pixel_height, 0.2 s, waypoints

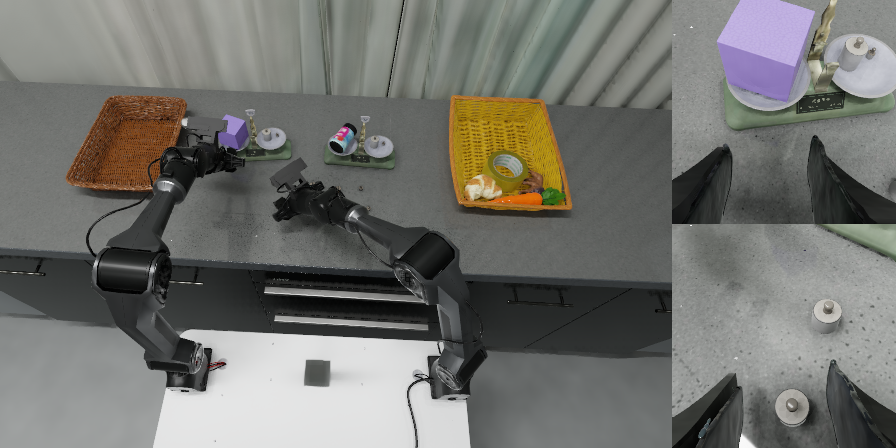R -107 849 568, -50 70 52, 73 1 69, 45. L -261 777 644, 6 71 70, 100 1 -10, 46. Camera 882, 2 86 50, 100 -2 0

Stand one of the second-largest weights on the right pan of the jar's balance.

R287200029500499498501 L223156105501500500501
